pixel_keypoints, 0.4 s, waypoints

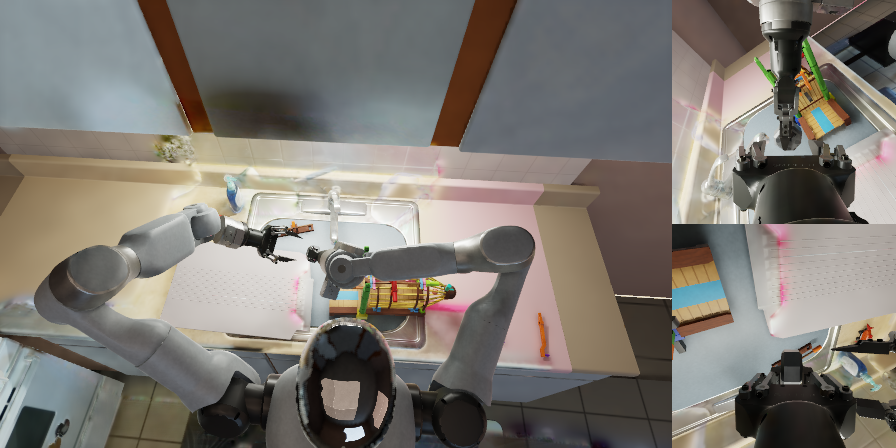R -70 86 1197, -34 -7 94, -89 -29 -34, 27. L -112 73 1148, 78 24 57, -28 96 -2, 64. Camera 1228, 1 -52 -85

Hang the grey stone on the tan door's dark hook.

R489551500480543496474540504 L426522504458559502466514505
